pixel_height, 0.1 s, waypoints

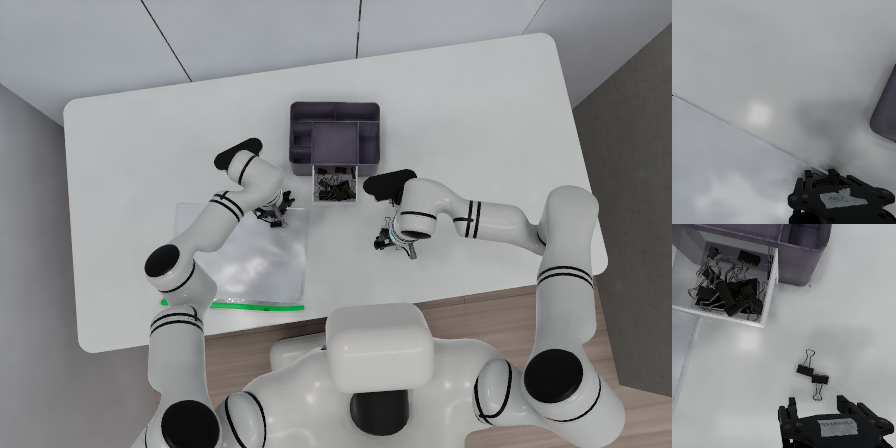R 128 1125 160, 0 100 0, 97 0 23, 55. L -135 1168 239, 1 100 0, 89 0 46, 25. Camera 1183, 0 98 17, 100 0 0

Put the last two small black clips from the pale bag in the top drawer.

R395243055500498500501 L276208042500500500489
